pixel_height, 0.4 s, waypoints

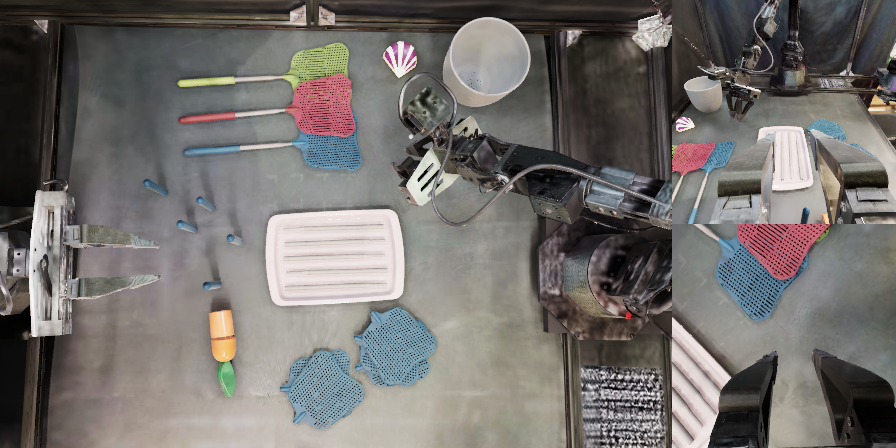R 139 803 182, -47 85 23, 68 18 71, 29. L -184 577 14, 99 14 1, 2 -7 -100, 28. Camera 854, 4 99 10, 100 -4 0

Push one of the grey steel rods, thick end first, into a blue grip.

R383183070503470492498 L163253256492495528499
